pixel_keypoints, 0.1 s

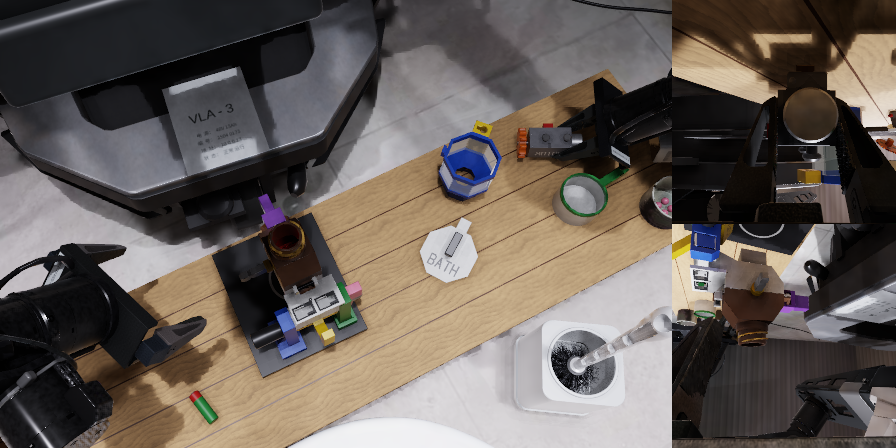R -171 59 595, 41 -14 90, -75 -61 25, 100. L 293 -105 832, -62 24 75, -7 93 -35, 29. Camera 912, 0 -35 -94

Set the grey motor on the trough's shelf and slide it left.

R208641491359646489284531487 L821322490728384498727364485
